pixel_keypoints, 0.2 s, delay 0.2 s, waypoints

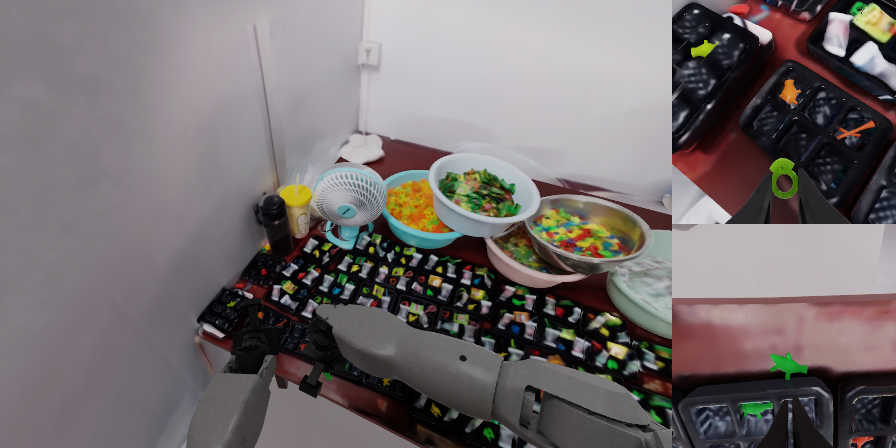R -17 352 825, -1 72 70, -90 -30 30, 3. L -204 285 864, -18 4 98, 98 -8 18, 16. Base. Camera 873, 1 -72 -70

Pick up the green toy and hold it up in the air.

R493679500497715500489710500 L401670511409648508398650509 B500500500
